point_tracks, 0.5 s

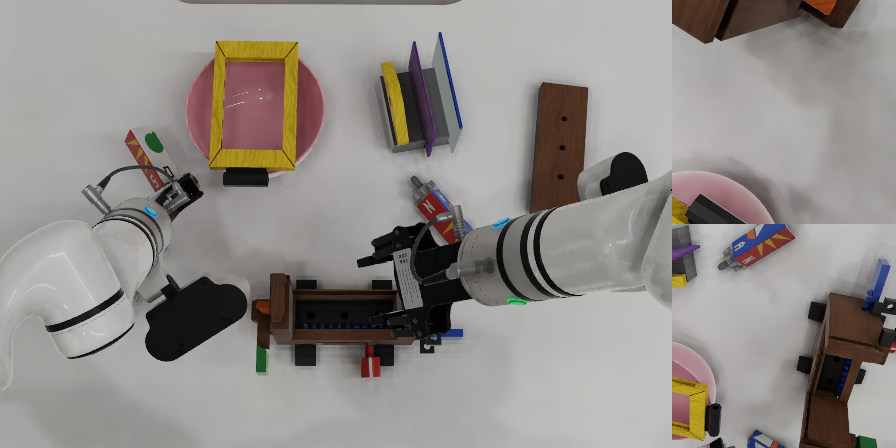R 38 55 747, -51 18 84, 21 97 -8, 42. L -172 -30 923, 2 -26 97, -84 52 15, 30. Camera 950, 0 -27 -96
0: (473.2, 268.7, 0.646)
1: (373.7, 252.8, 0.750)
2: (389.7, 325.6, 0.745)
10: (144.5, 224.6, 0.808)
11: (150.8, 207.4, 0.927)
12: (190.1, 181.7, 0.920)

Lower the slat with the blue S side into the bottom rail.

0: (458.0, 268.1, 0.612)
1: (318.2, 263.0, 0.688)
2: (362.3, 320.5, 0.708)
10: (73.1, 262.4, 0.788)
11: (118.0, 182.5, 0.881)
12: (136.1, 181.5, 0.874)
